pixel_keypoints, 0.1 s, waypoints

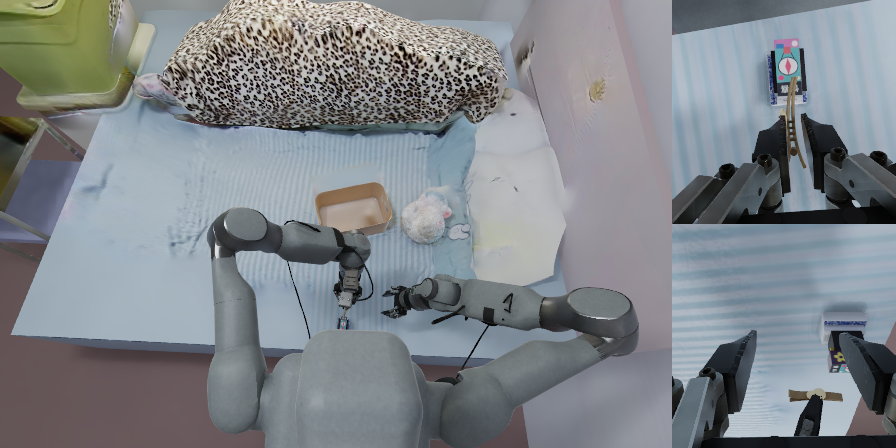R 162 276 1209, -47 31 83, -13 90 -41, 57. L 34 286 1216, -5 70 72, -99 -12 4, 10. Camera 1354, 1 -41 -91

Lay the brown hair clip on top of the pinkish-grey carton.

R569613500548601502546638498 L512595500507623500513625500
